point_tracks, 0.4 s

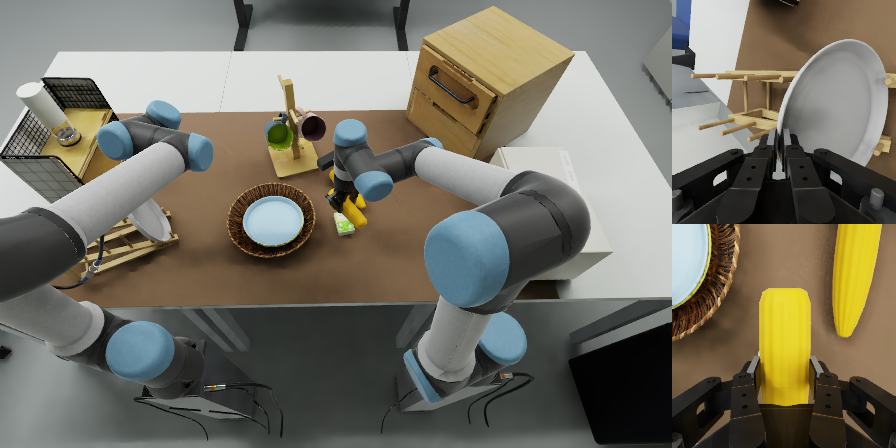R 30 -59 1089, -1 53 85, 80 -50 32, 39. L -568 -71 993, -59 65 49, 66 5 75, 4. Camera 1022, 1 -52 -85
0: (347.6, 178.7, 0.987)
1: (338.1, 209.0, 1.079)
2: (353.8, 199.4, 1.098)
10: (141.2, 165.9, 0.935)
11: (131.4, 198.4, 1.002)
12: (121.5, 197.5, 0.984)

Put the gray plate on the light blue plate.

0: (347.6, 178.7, 0.987)
1: (343.3, 205.8, 1.085)
2: (348.7, 202.5, 1.092)
10: (132.0, 160.2, 0.909)
11: (121.7, 194.0, 0.974)
12: (113.1, 193.1, 0.959)
